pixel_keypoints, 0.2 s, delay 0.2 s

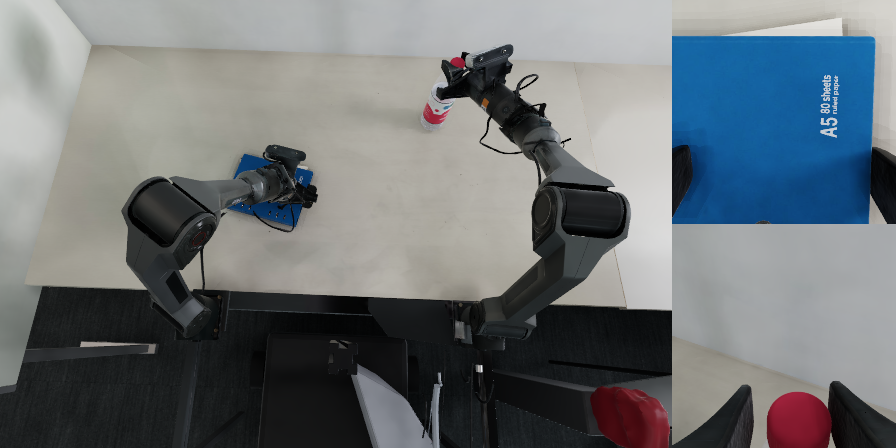R 257 -347 792, -38 -75 55, 91 -39 12, 40. L -125 -83 918, -5 -1 100, 96 28 5, 98. Camera 878, 1 -29 -96

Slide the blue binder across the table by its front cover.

R653305496601269495637249499 L420435504452453504403432503
